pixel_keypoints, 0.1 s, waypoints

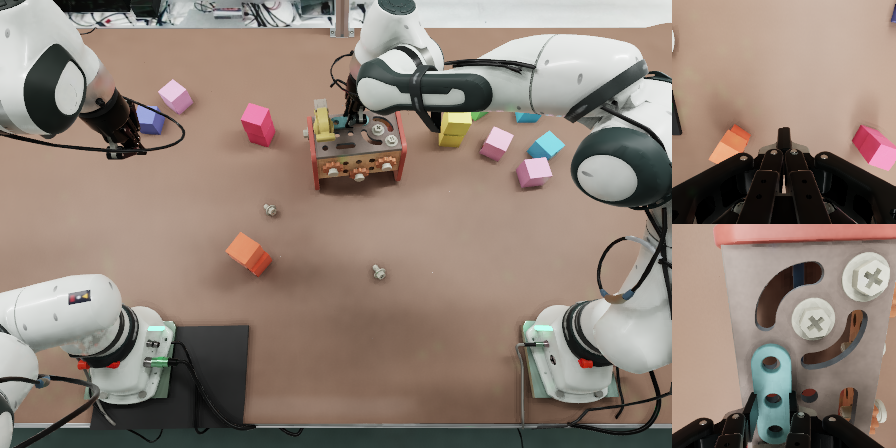R 33 -269 1030, -21 35 91, 12 93 -34, 30. L -393 -148 801, 0 35 94, -1 -94 35, 1. Camera 1040, 0 -35 -94

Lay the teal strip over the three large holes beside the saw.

R524296500512338496513348505 L273335502306385500304394503
